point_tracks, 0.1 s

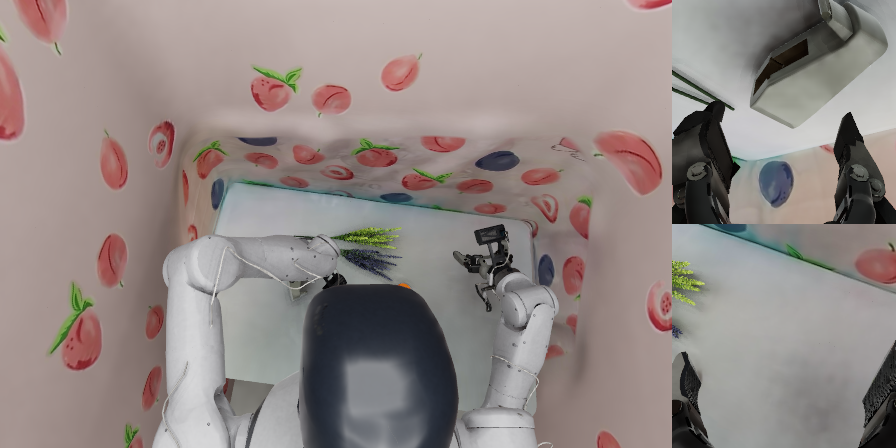R 378 62 1133, -21 -49 85, 97 -22 11, 121. L -107 132 1227, -25 21 95, -64 70 -32, 76. Camera 1273, 1 -39 -92
0: (499.5, 273.1, 1.031)
1: (451.2, 253.0, 1.125)
2: (499.7, 241.1, 1.141)
10: (306.7, 264.3, 1.114)
11: (288.3, 281.2, 1.212)
12: (310.2, 257.3, 1.243)

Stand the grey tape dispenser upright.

10: (303.8, 265.3, 1.119)
11: (283.5, 278.4, 1.218)
12: (310.4, 261.0, 1.247)
